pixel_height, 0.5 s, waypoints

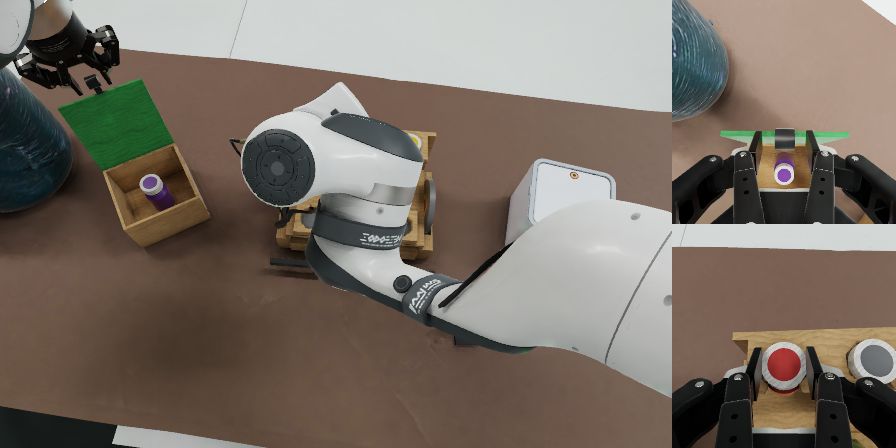R -22 582 438, 7 74 67, 99 1 -12, 38. L -383 532 498, -13 97 23, 88 0 48, 45. Camera 777, 1 91 42, 100 -1 0

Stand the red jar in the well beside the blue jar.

R317132197486499501463 L092082244500500500499
